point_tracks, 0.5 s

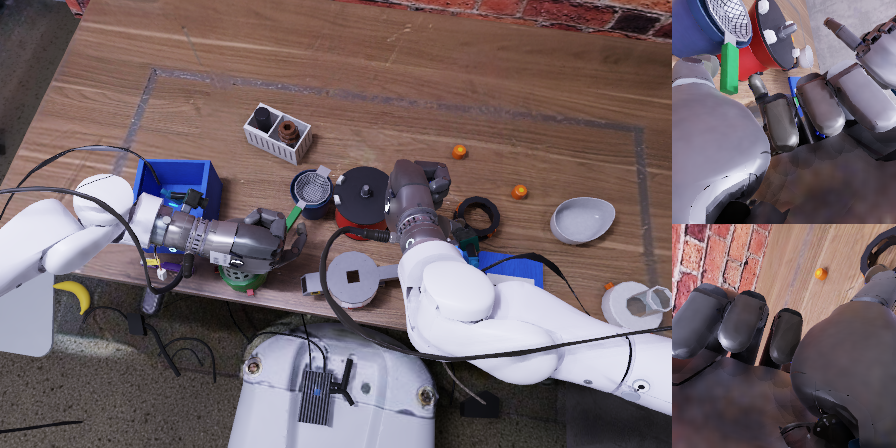R 166 -44 696, 74 -26 62, 54 78 -31, 87, tips -63 -115 233, -65 -217 233, -20 -138 138, 3 -141 131, 16 -149 122. L -78 -6 770, 51 -56 65, 86 39 -33, 33, tips -71 150 212, -69 190 213, -36 150 119, -14 155 117, 2 161 108. Camera 810, 0 -36 -93
0: (392.7, 214.6, 0.621)
1: (423.7, 169.0, 0.713)
2: (467.0, 222.5, 0.679)
3: (-0.063, -0.115, 0.233)
4: (-0.065, -0.217, 0.233)
5: (-0.020, -0.138, 0.138)
6: (0.003, -0.141, 0.131)
7: (0.016, -0.149, 0.122)
10: (243.9, 264.7, 0.692)
11: (302.7, 226.6, 0.761)
12: (277.0, 214.3, 0.779)
13: (-0.071, 0.150, 0.212)
14: (-0.069, 0.190, 0.213)
15: (-0.036, 0.150, 0.119)
16: (-0.014, 0.155, 0.117)
17: (0.002, 0.161, 0.108)

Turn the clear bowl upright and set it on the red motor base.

0: (392.8, 214.5, 0.621)
1: (423.3, 168.3, 0.713)
2: (467.6, 223.1, 0.679)
10: (236.2, 274.0, 0.682)
11: (296.9, 234.7, 0.750)
12: (270.1, 221.7, 0.769)
